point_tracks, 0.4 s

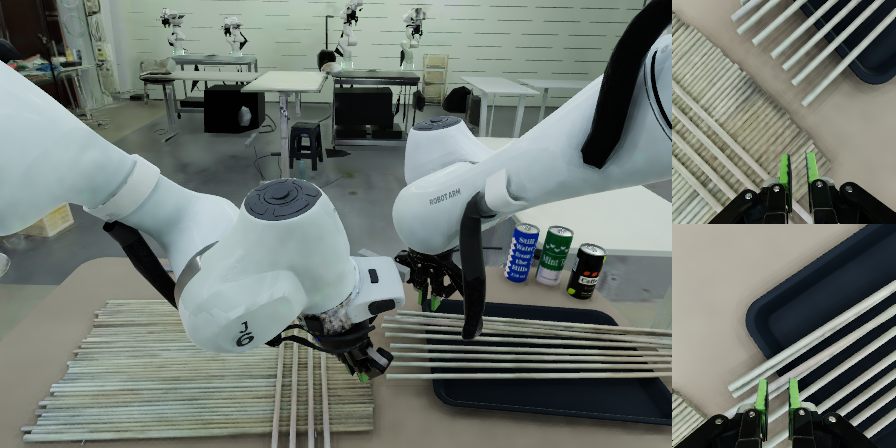R 174 141 780, 10 82 56, 78 29 -56, 18. L 33 215 621, 23 70 68, 77 30 -57, 17. Camera 554, 2 -89 -45
0: (431.2, 248.8, 0.713)
1: (420.2, 295.6, 0.791)
2: (438.5, 303.4, 0.770)
10: (340.2, 325.8, 0.539)
11: (368.8, 375.0, 0.610)
12: (348.7, 362.6, 0.631)

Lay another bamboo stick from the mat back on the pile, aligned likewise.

0: (369.5, 244.5, 0.726)
1: (358.8, 291.8, 0.801)
2: (377.8, 295.1, 0.792)
10: (330.4, 346.8, 0.507)
11: (350.7, 386.0, 0.593)
12: (325.8, 380.2, 0.602)
